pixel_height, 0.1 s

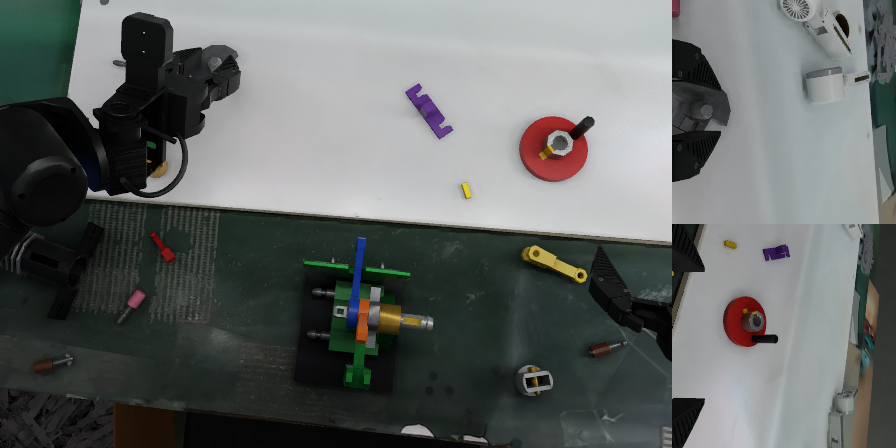R 358 777 133, -16 60 78, 98 0 20, 108. L -168 844 381, 19 72 67, 96 -1 -27, 38. Camera 893, 0 98 19, 100 0 0

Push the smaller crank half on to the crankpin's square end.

R637235116500500500501 L213062045500500500500
